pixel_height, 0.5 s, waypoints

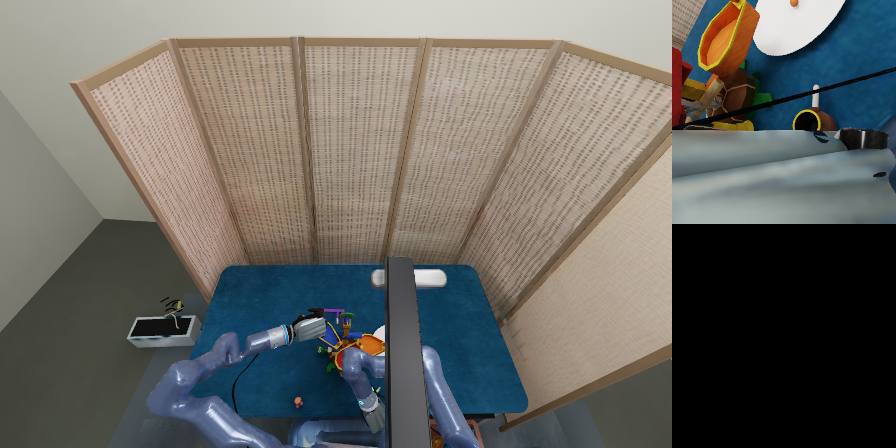R 130 1198 277, -5 68 74, 61 60 -51, 30, tips -33 84 130, -32 135 132, -28 83 92, -42 84 79, -72 97 93. L -84 982 485, -4 67 74, 100 6 0, 13, tips 15 88 120, 13 123 123, 15 85 84, 29 85 71, 58 99 87. Camera 1302, 0 72 70, 100 0 0

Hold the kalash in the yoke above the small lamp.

R368408075491513504506t500500500i500499500 L312318320500500500505t500501499i500499500l500500500
